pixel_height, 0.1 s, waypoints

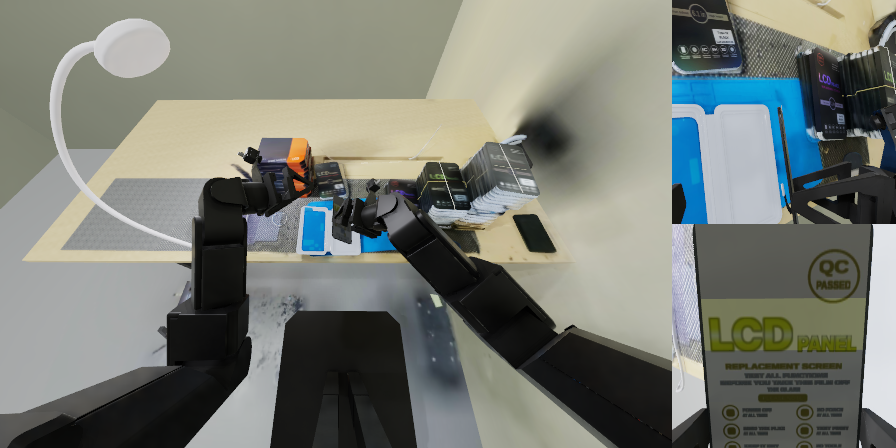R 22 458 257, -63 74 24, 76 65 -3, 70. L -97 367 290, 69 54 49, 67 -73 -14, 99. Base. Camera 561, -1 87 49, 100 1 0

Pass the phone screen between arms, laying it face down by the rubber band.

R346222107500500508489 L298194193499502494500
